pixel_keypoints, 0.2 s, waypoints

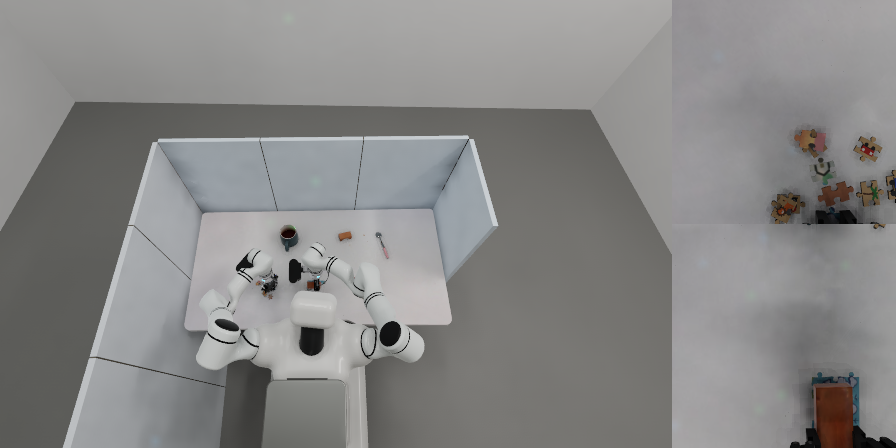R -84 270 1454, -3 50 87, -4 -87 50, 29. L -288 285 1467, -2 49 87, 54 -73 43, 14. Camera 1430, 2 -50 -87

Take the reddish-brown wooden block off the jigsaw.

R493596479492615483492602479 L432580500438592498435597502
